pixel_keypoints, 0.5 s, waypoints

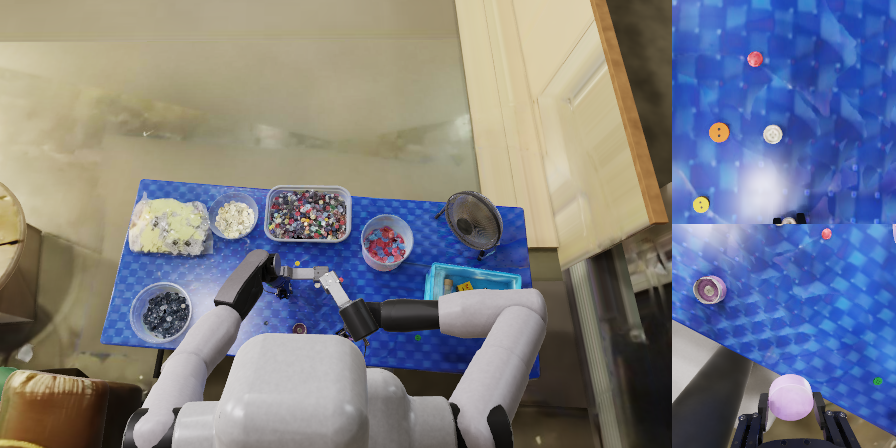R 42 284 1212, -1 34 94, 89 -42 17, 42. L -145 200 1424, 15 34 93, 1 94 -34, 14. Camera 1419, 1 -34 -94

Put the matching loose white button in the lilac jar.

R518651500513663502519658497 L441580483452599485453588483
